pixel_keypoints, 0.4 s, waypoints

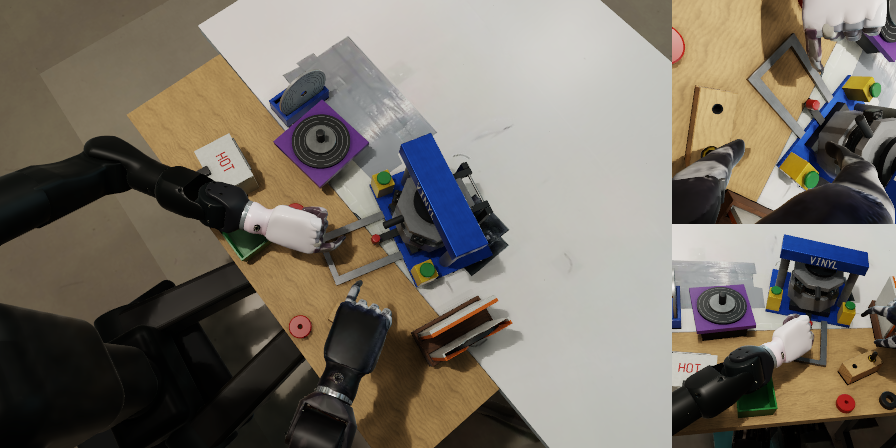R 30 127 750, 2 -31 95, 27 -91 -30, 56, tips -19 72 184, -19 142 191, -27 87 128, -44 92 126, -64 97 121. L -9 8 886, 67 -23 70, 66 63 -42, 49, tips -3 93 165, -4 163 168, 13 111 115, 30 104 112, 46 110 111. Camera 917, -1 -27 -96

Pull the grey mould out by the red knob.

R498634488506622486508566503t500504499i500496500 L484563531538548523523513506t500504500i500495500
